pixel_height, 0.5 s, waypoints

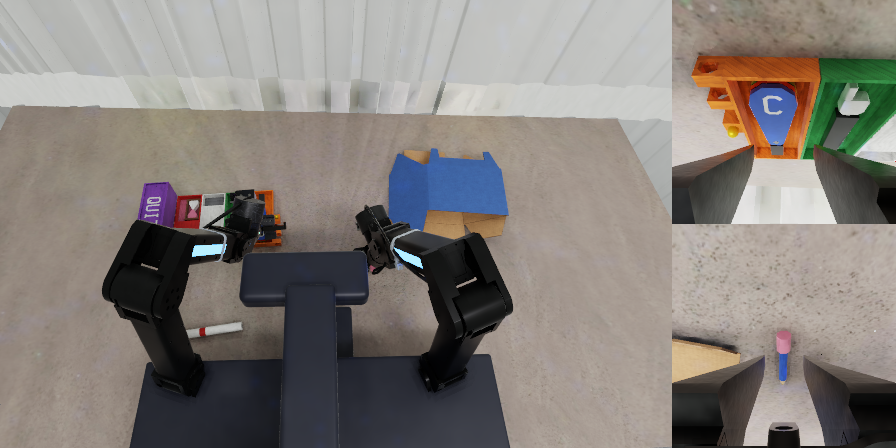R 104 902 396, -3 97 25, -99 1 -16, 34. L -202 885 494, -4 77 64, -100 2 -9, 45. Camera 945, 1 87 49, 100 -1 0

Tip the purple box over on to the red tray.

R374263043500500500501 L220222086486504480501
